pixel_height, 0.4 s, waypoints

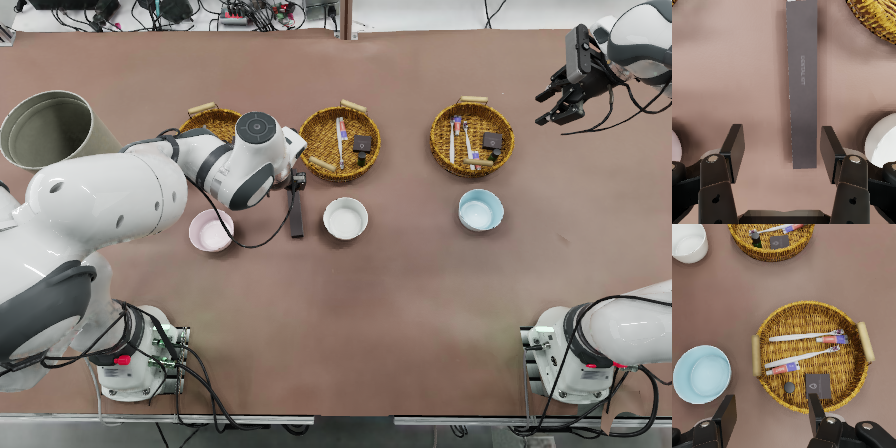R 468 783 575, -41 91 6, 16 0 99, 60. L -151 941 441, -2 99 11, 100 1 7, 59. Camera 1054, -1 94 35, 100 1 0

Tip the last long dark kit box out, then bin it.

R541110271500500500501 L292196080503494500501
